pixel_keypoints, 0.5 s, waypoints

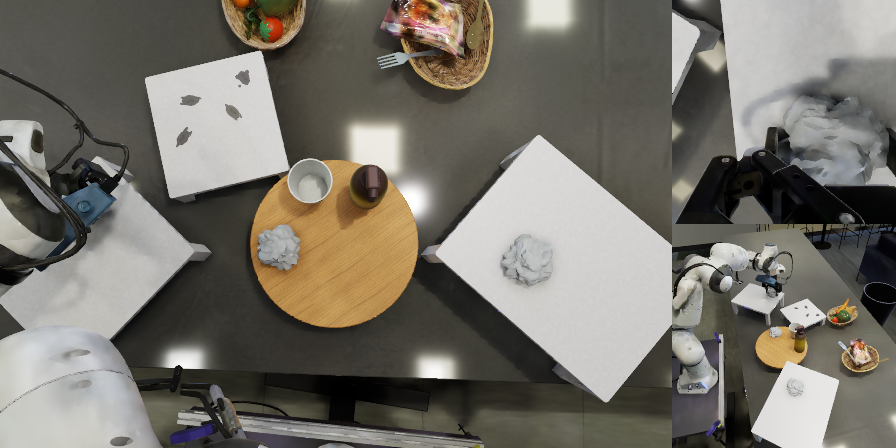R -422 -33 790, 1 9 100, -71 70 -6, 78. Camera 899, -1 -8 -100

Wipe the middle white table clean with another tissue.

R208456493277439494229506494
